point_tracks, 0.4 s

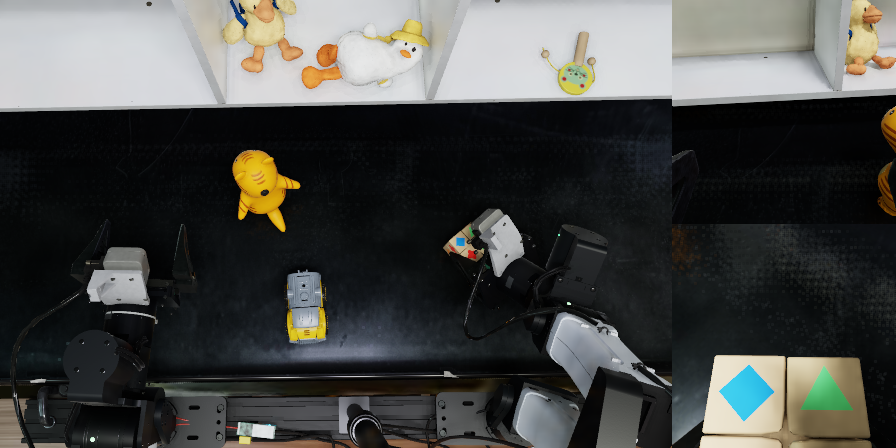R 201 35 898, -50 -40 77, 77 -62 18, 49. L -243 10 753, 4 -94 34, 100 6 5, 92. Camera 899, 1 -25 -97
0: (528.3, 285.2, 0.805)
1: (452.1, 261.7, 0.891)
2: (485.3, 233.3, 0.904)
10: (129.2, 326.8, 0.713)
11: (188.8, 234.9, 0.756)
12: (99.3, 229.5, 0.750)

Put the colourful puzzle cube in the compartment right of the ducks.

0: (539.2, 267.0, 0.765)
1: (463.7, 237.5, 0.854)
2: (495.0, 215.2, 0.864)
